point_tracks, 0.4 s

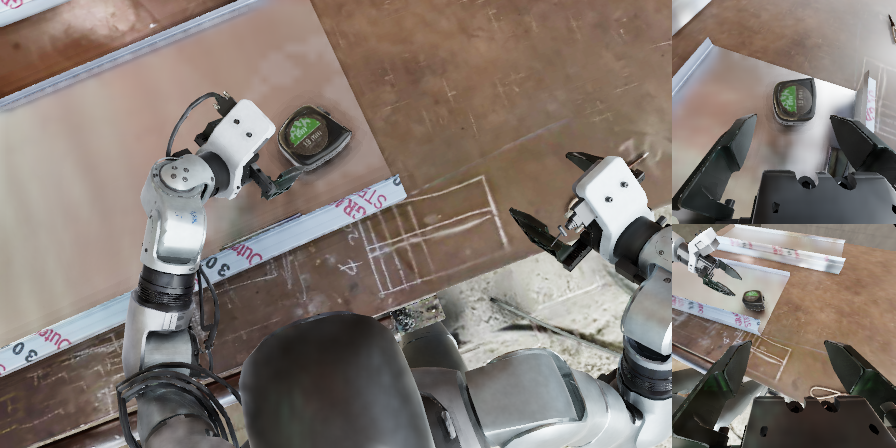R 224 -39 780, -57 -50 65, 73 -66 14, 82. L -75 -96 904, 59 -36 73, 66 73 -18, 82. Camera 956, 0 -15 -99
0: (643.3, 245.8, 0.702)
1: (514.0, 219.3, 0.773)
2: (580.6, 156.1, 0.787)
10: (204.9, 176.0, 0.817)
11: (302.1, 175.6, 0.895)
12: (248.6, 116.6, 0.913)

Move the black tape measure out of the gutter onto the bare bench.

10: (219.4, 167.9, 0.817)
11: (313.3, 169.7, 0.898)
12: (261.1, 108.5, 0.912)
